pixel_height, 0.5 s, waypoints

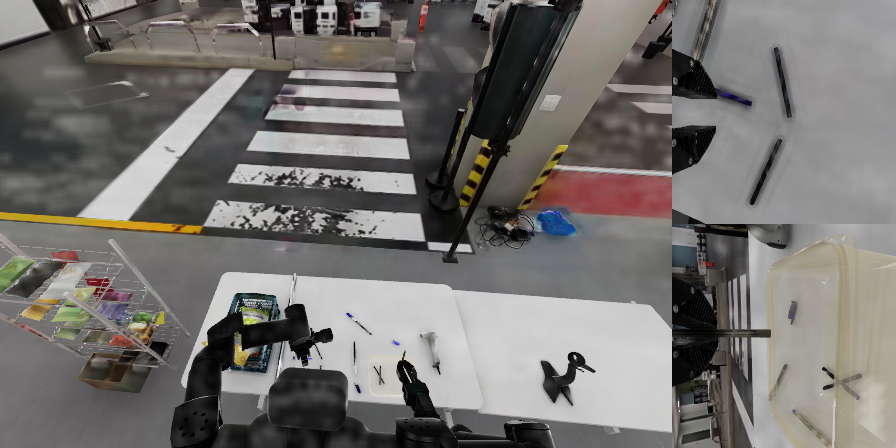R 276 1205 383, -12 46 88, -99 -7 -9, 8. L -134 1314 445, -1 100 0, 28 0 -96, 25. Camera 1377, 0 72 70, 100 -1 0

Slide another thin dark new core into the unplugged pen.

R403365172500500499492 L309362071500456499501
